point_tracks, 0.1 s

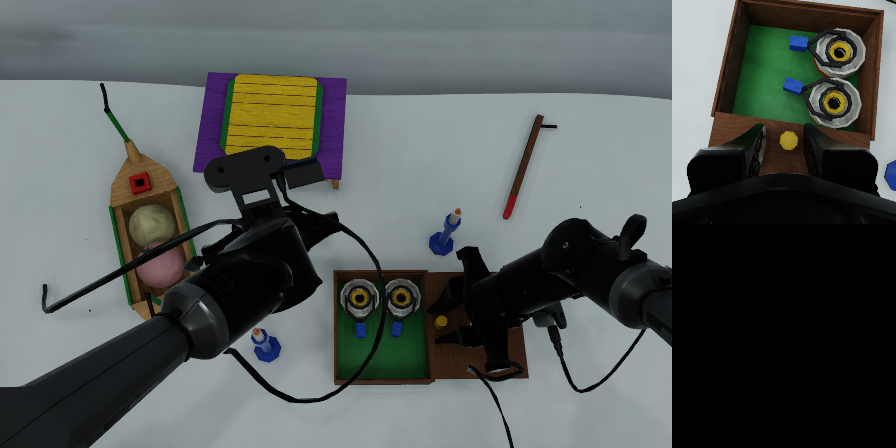R 136 124 733, -49 40 77, -16 -92 37, 32. L -76 5 683, -13 -13 98, -96 26 -9, 24. Camera 791, 0 -36 -93
0: (514.0, 293.6, 0.640)
1: (449.0, 343.3, 0.723)
2: (439.6, 303.0, 0.742)
10: (272.7, 245.5, 0.565)
11: (252.2, 233.2, 0.681)
12: (289.1, 223.3, 0.685)

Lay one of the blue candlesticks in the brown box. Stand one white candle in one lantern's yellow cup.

0: (516.1, 292.8, 0.638)
1: (450.5, 342.8, 0.721)
2: (440.9, 301.7, 0.740)
10: (272.8, 245.2, 0.565)
11: (251.8, 233.1, 0.681)
12: (289.7, 222.9, 0.685)
